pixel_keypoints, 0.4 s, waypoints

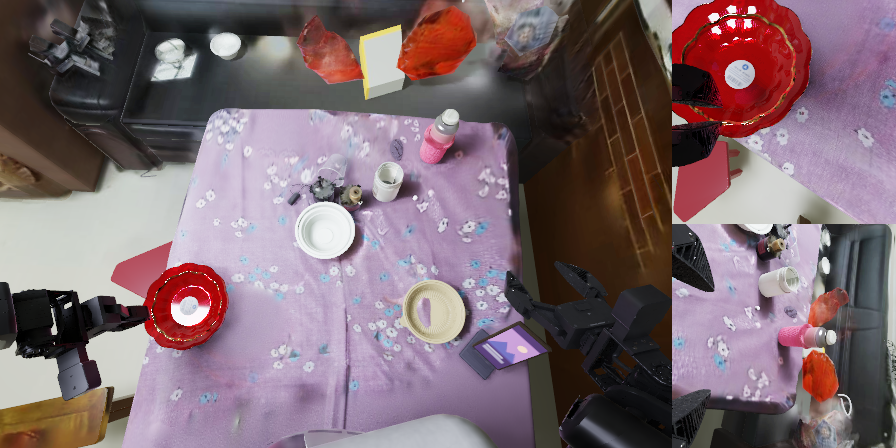R 367 78 654, -15 -57 80, 98 -17 7, 92. L -430 212 770, 16 26 95, -89 45 2, 12. Camera 887, 0 -33 -94

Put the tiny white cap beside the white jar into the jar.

L254641462293646468308634468
